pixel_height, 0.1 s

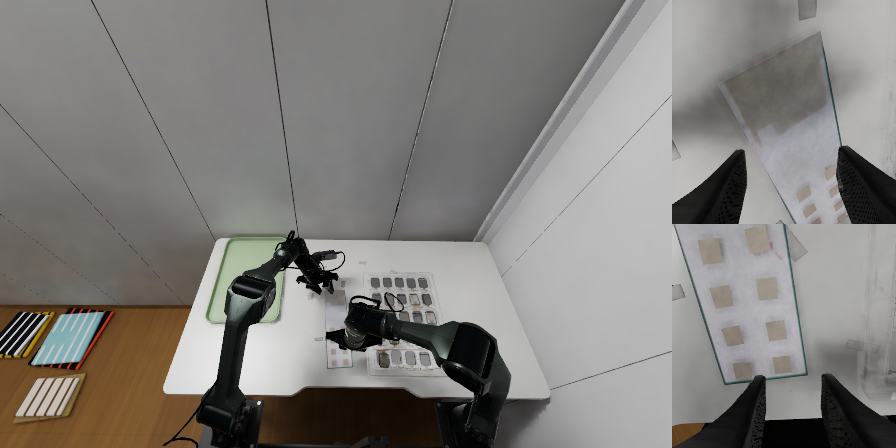R 59 889 266, -6 100 1, 99 6 -8, 31. L -24 912 464, 44 87 -22, 86 -48 -18, 48. Camera 977, 1 76 65, 100 -1 0

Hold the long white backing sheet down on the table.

R344352075499498496499 L327291060491491501499
